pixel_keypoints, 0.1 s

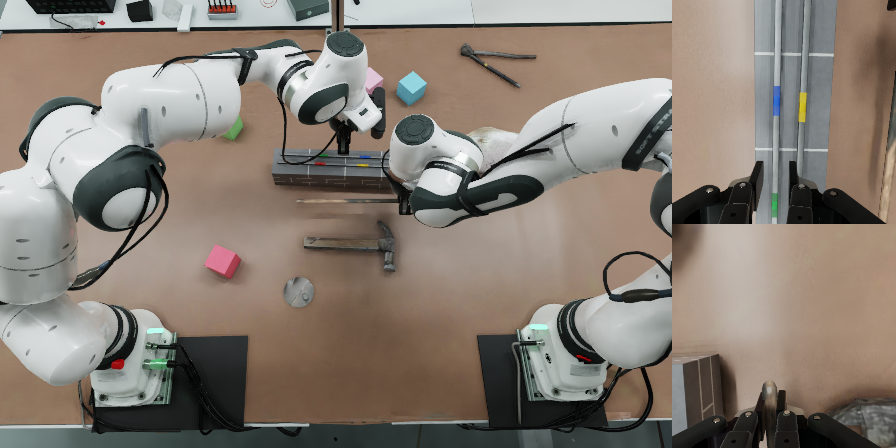R 179 -59 1058, 11 33 94, -8 94 -32, 12. L 21 -201 1049, 1 37 93, -5 93 -37, 25. Camera 1037, -1 -35 -94

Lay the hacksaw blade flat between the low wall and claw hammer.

R568450538567471532567481536 L509356532508404531509386527
